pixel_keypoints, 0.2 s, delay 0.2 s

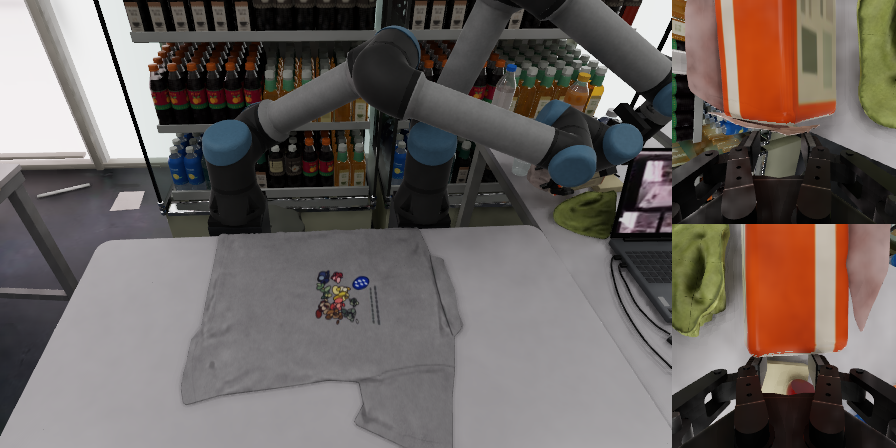R 740 -180 1179, -26 57 78, -30 -82 49, 40. L 550 -127 1134, -6 12 99, 21 97 -10, 40. Camera 738, 1 -76 -65

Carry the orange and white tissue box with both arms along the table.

R807343487777404488764380488 L739396483713430485707401485
